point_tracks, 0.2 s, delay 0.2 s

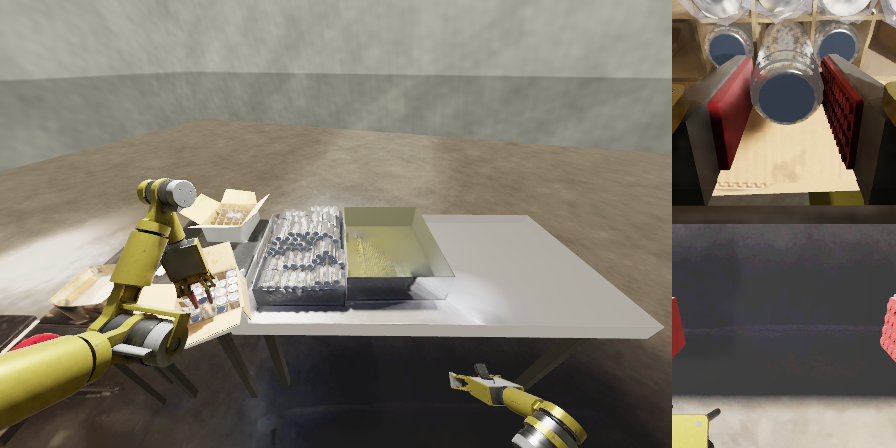R 420 497 746, 0 37 93, 100 0 -1, 83. L -407 234 700, 7 89 45, 90 -25 35, 32. Base. Camera 760, 0 -81 -58
0: (487.2, 386.8, 0.634)
1: (448.9, 376.1, 0.746)
2: (480.6, 376.3, 0.745)
10: (188.8, 269.2, 0.645)
11: (212.4, 297.4, 0.709)
12: (193.5, 303.7, 0.690)
base: (0.000, 0.000, 0.000)

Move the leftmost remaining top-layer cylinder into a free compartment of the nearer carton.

0: (487.2, 386.7, 0.634)
1: (448.9, 376.1, 0.746)
2: (480.6, 376.3, 0.745)
10: (190.3, 272.6, 0.651)
11: (207.8, 302.3, 0.709)
12: (200.7, 304.7, 0.702)
